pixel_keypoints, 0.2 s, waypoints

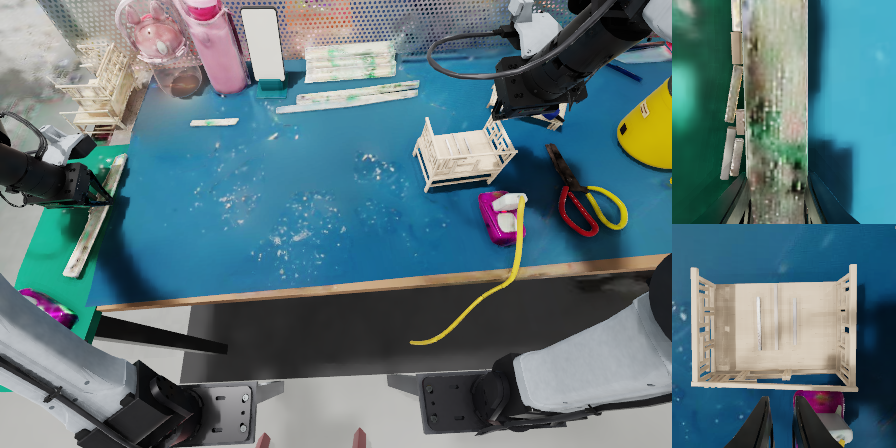R 252 -170 472, -6 11 99, 99 -13 7, 13. L -456 -46 600, 19 26 95, 98 -7 -18, 28. Camera 543, 0 -42 -91

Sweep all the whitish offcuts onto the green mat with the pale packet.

R727258500656334500675331500 L188426496263463502254464493
